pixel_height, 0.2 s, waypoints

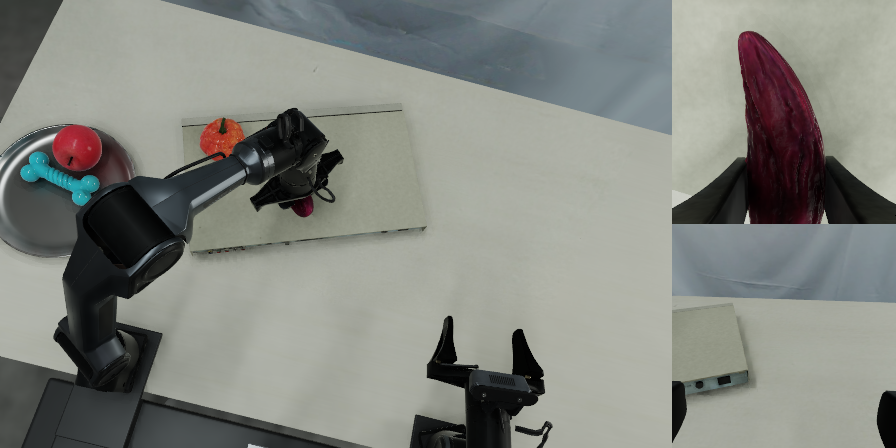R 297 757 101, 13 24 96, 99 5 -15, 100. L 24 861 346, 3 100 3, 84 -5 54, 38. Camera 953, 10 94 32, 99 -11 0

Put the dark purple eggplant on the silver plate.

R484331196 L252194095500482500475
